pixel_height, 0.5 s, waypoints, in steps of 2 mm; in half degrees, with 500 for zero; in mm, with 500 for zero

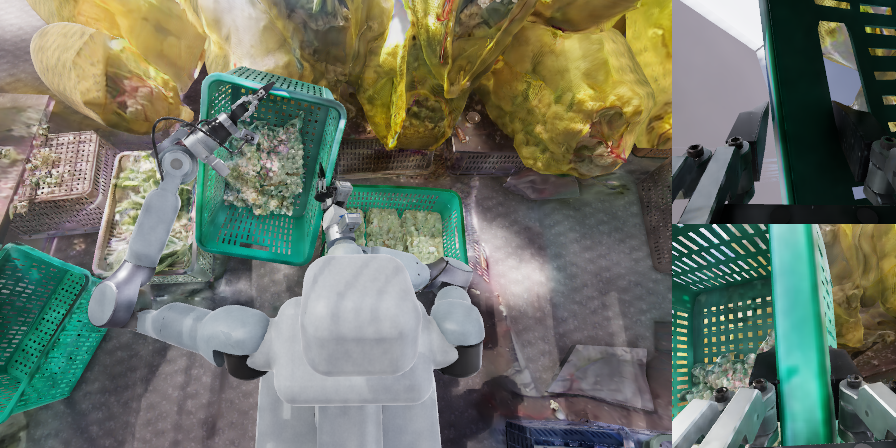R -39 898 516, -19 10 98, 90 42 14, 21. L -166 699 623, 75 -17 64, -26 81 53, 41. Camera 1497, -1 94 35, 100 1 0

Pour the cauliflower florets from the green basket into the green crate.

R350137354506497504479 L297043464510502499459
